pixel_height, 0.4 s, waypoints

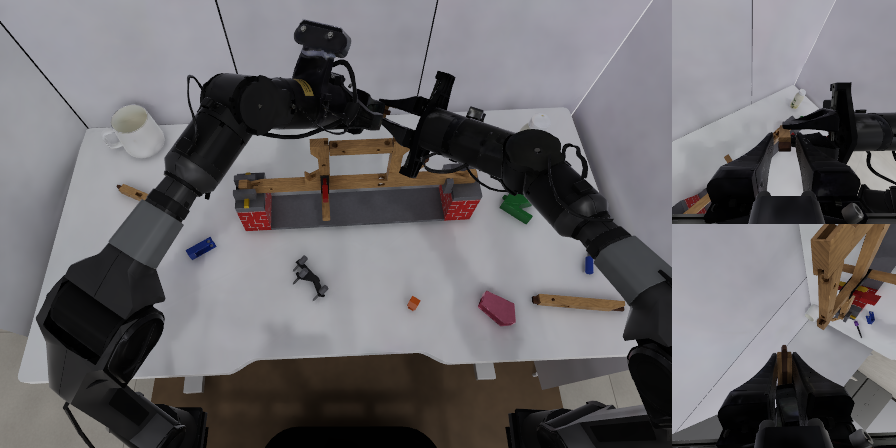R 66 491 424, -73 28 62, -33 65 -68, 17. L 36 469 416, 66 58 48, 72 -29 -63, 28. Camera 834, -2 90 44, 100 2 0

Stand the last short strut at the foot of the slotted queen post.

R387112343500500500483 L367106365501499500472
